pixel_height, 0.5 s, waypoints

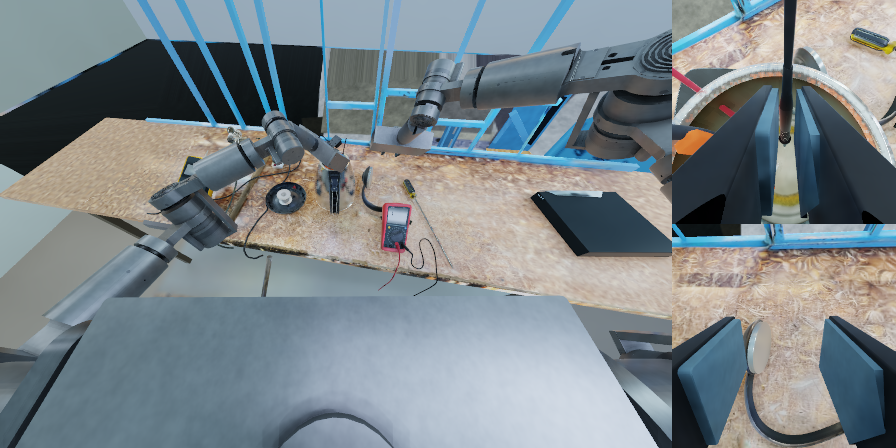R 183 414 548, 5 76 65, 99 5 -13, 39. L 9 426 523, 48 72 50, 68 6 -73, 8. Base. Head 0 58. Camera 625, 0 85 53, 100 0 0

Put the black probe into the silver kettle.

R390151211500500500501 L340162185500501500513 B500500500
